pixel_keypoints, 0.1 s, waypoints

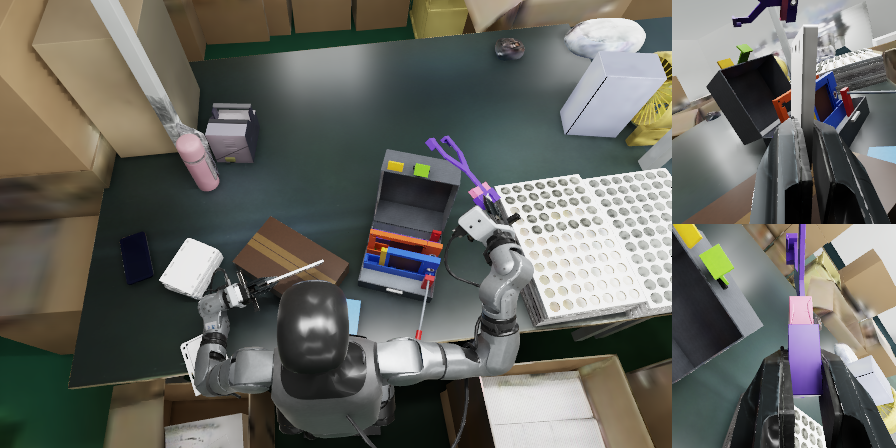R 311 -46 863, -8 -74 67, 60 -57 -56, 14. L -154 142 1011, 92 -38 -10, 37 92 -12, 6. Camera 1120, -2 -47 -88

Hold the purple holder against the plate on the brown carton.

R664523494633463486640454496 L396611501439590501438580500
